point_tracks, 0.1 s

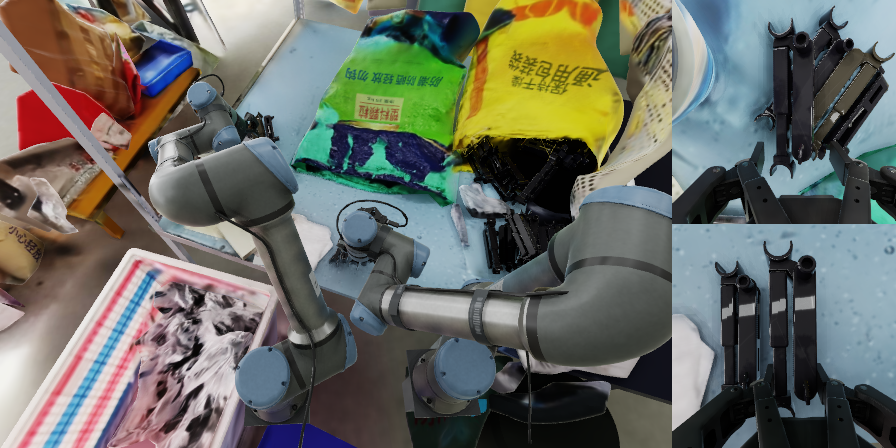R 77 95 1059, 10 28 96, 92 35 -20, 42. L -293 -278 1260, 21 21 96, 53 -84 6, 67. Camera 1013, -2 -51 -86
0: (361.2, 247.6, 0.944)
1: (352.7, 252.7, 1.065)
2: (372.6, 260.5, 1.053)
10: (234.7, 127.7, 1.145)
11: (258.2, 133.1, 1.263)
12: (244.5, 154.0, 1.257)

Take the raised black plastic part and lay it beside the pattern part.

0: (361.4, 250.3, 0.957)
1: (358.9, 257.4, 1.073)
2: (365.8, 260.1, 1.069)
10: (237.1, 129.3, 1.155)
11: (259.9, 134.8, 1.273)
12: (246.0, 155.5, 1.267)
